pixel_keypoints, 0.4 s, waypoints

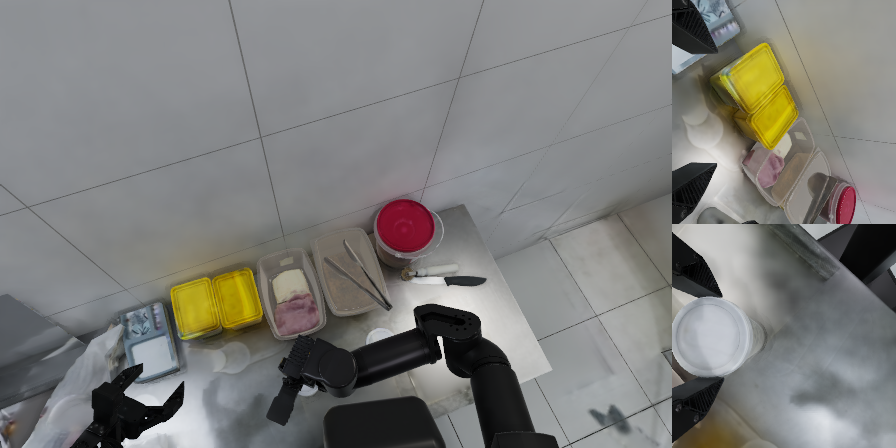R -78 398 1185, -1 44 90, -91 -37 18, 82. L -391 342 1063, 30 -39 87, 93 32 -18, 103. Camera 1370, 1 -45 -89

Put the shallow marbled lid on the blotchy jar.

R471710476491729482458710478 L325736542385731517355677541
